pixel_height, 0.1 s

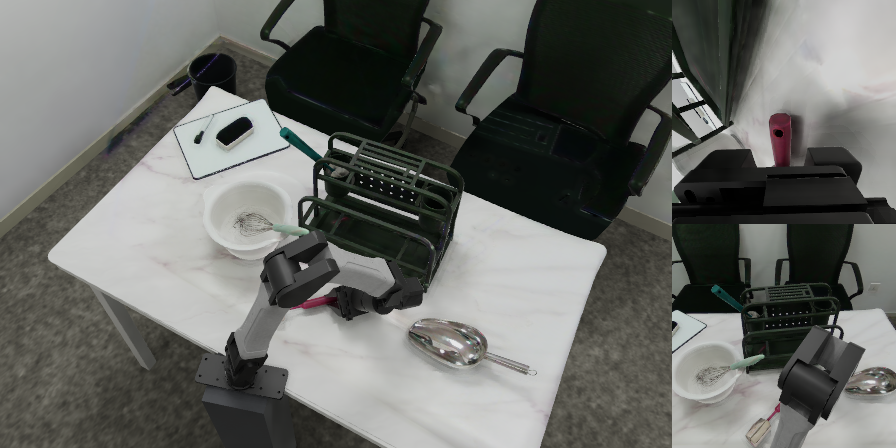R -18 1277 707, -41 76 51, 20 62 -76, 17. Camera 1302, 0 81 59, 100 0 0

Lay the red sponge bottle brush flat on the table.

R331300025503502498483
